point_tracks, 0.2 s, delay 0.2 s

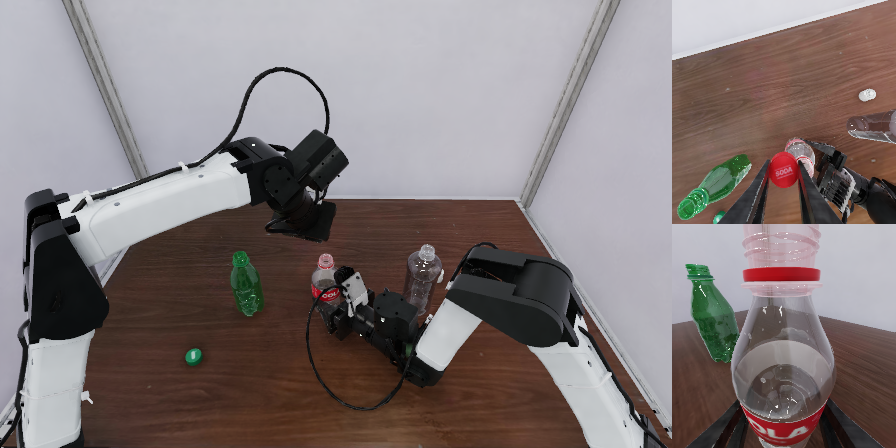R -18 149 755, -69 -38 61, 72 -45 54, 60. L -42 12 676, 16 30 94, 95 21 -23, 29. Camera 645, 0 -77 -64
0: (370.0, 325.2, 0.682)
1: (313.5, 304.5, 0.734)
2: (340.9, 283.8, 0.776)
10: (297.5, 209.0, 0.563)
11: (326.1, 232.9, 0.670)
12: (302.0, 227.5, 0.681)

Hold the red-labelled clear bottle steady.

0: (370.0, 325.2, 0.682)
1: (320.7, 299.1, 0.744)
2: (334.2, 288.8, 0.766)
10: (311.8, 224.7, 0.544)
11: (332.1, 244.7, 0.655)
12: (321.9, 242.3, 0.659)
